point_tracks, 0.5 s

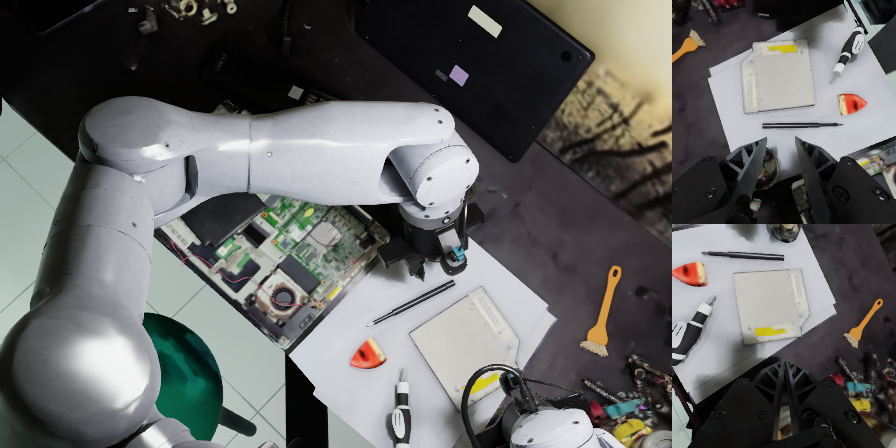R 229 232 1000, 5 -2 100, 92 -39 -5, 0. L 129 59 1067, 14 55 82, -90 42 -13, 33. Camera 1102, 0 -32 -95
0: (535.2, 432.9, 0.880)
1: (508.5, 409.1, 1.001)
2: (523.2, 403.1, 1.000)
10: (427.6, 218.4, 0.968)
11: (414.1, 275.8, 1.064)
12: (448.2, 259.2, 1.070)

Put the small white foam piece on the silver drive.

0: (582.9, 434.6, 0.832)
1: (549.6, 408.7, 0.952)
2: (565.1, 402.5, 0.951)
10: (429.4, 164.0, 0.988)
11: (408.6, 218.4, 1.089)
12: (444.4, 209.9, 1.092)
